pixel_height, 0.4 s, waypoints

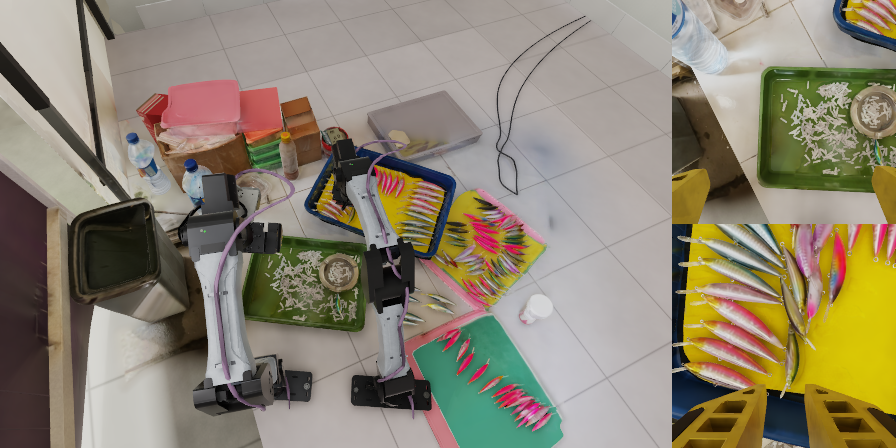R 54 843 563, 6 94 33, 98 1 -20, 23. L -182 686 364, 1 89 45, 100 1 -5, 94. Camera 994, 1 87 50, 100 -1 0

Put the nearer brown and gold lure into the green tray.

R353199126498503498499 L250236308500500500501
